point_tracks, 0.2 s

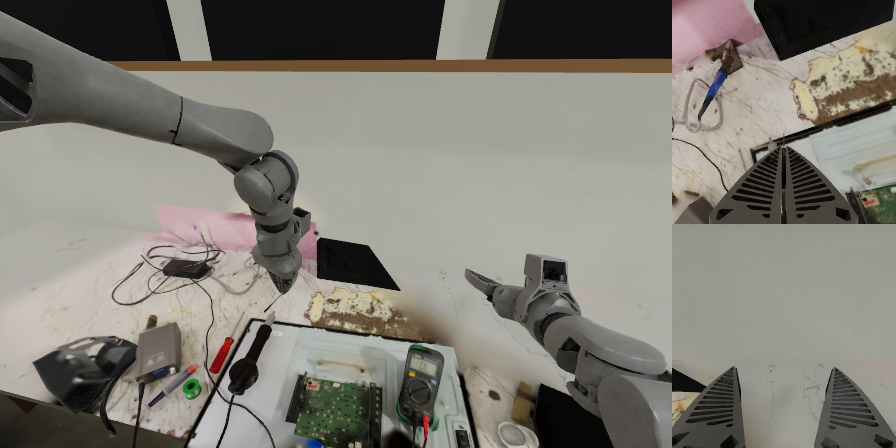R 376 124 633, 19 -13 97, 98 10 -17, 119. L -129 159 668, -7 69 73, 86 41 -30, 1. Base. Camera 627, 0 -87 -50
0: (521.7, 297.1, 0.516)
1: (465.3, 273.2, 0.645)
2: (529.9, 281.1, 0.621)
10: (279.9, 259.6, 0.581)
11: (287.3, 290.4, 0.665)
12: (280.4, 286.3, 0.671)
base: (0.000, 0.000, 0.000)

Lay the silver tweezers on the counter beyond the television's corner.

0: (521.7, 297.1, 0.516)
1: (465.3, 273.2, 0.645)
2: (529.9, 281.0, 0.621)
10: (280.7, 258.3, 0.604)
11: (287.4, 287.9, 0.689)
12: (281.1, 284.1, 0.695)
